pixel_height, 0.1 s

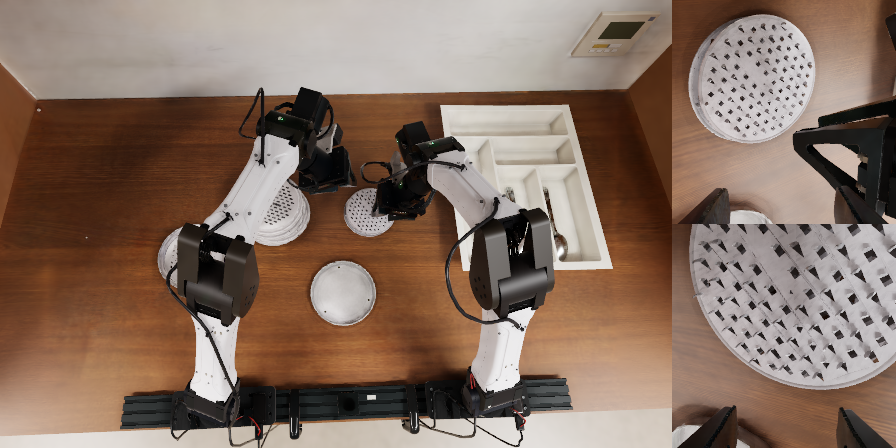R 121 861 355, -36 93 -9, 93 36 -4, 40. L 31 775 386, 53 85 2, 85 -53 -1, 42. Camera 931, 2 93 36, 100 -2 0

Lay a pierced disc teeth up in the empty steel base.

R395203074505495515501 L346193102495494507499
